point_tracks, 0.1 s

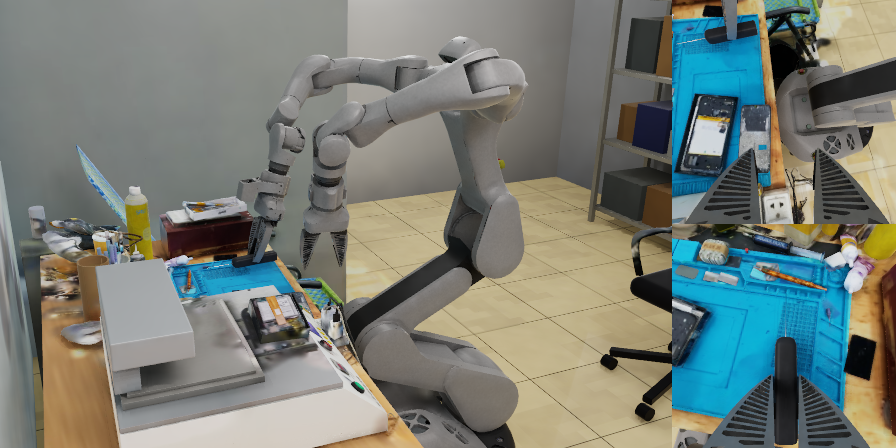R -225 85 2003, -27 94 19, -48 -30 82, 29. L -33 91 1735, -6 79 61, 97 -8 21, 76. Camera 814, 0 -94 -34
0: (265.7, 213.8, 1.980)
1: (258.0, 257.9, 1.983)
2: (251.2, 251.9, 2.023)
10: (325.1, 222.5, 1.661)
11: (341.9, 260.3, 1.745)
12: (302.5, 264.0, 1.725)

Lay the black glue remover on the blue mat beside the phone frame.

0: (265.8, 213.6, 1.979)
1: (257.9, 257.4, 1.983)
2: (251.8, 252.2, 2.019)
10: (325.0, 222.4, 1.661)
11: (341.9, 260.2, 1.745)
12: (302.4, 264.0, 1.725)
